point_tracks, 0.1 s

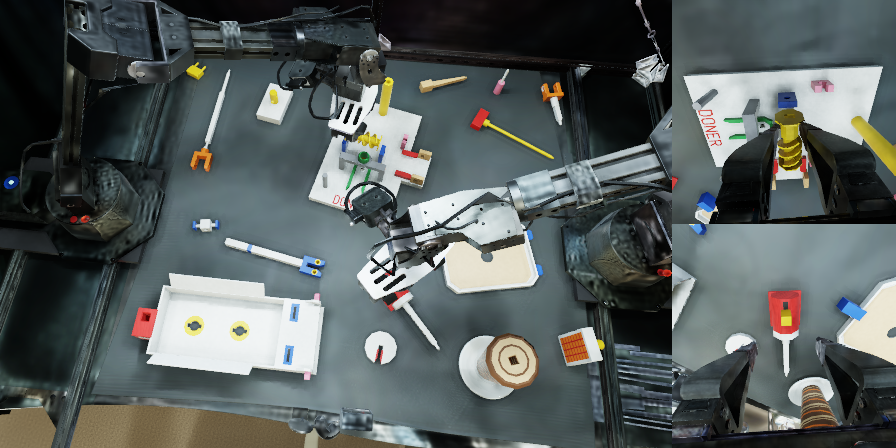R 102 92 733, -2 38 93, 81 -53 23, 59. L 33 -171 852, -7 36 93, 32 -87 37, 18. Camera 802, 1 -38 -93
0: (413.7, 258.5, 0.622)
1: (380.9, 296.2, 0.723)
2: (420.0, 268.1, 0.742)
10: (362.0, 90.4, 0.741)
11: (357.1, 123.4, 0.859)
12: (350.8, 139.6, 0.846)

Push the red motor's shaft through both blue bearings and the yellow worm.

0: (413.0, 260.0, 0.629)
1: (380.8, 297.4, 0.731)
2: (419.8, 268.9, 0.749)
10: (362.1, 90.3, 0.741)
11: (355.6, 127.1, 0.856)
12: (352.2, 135.8, 0.849)
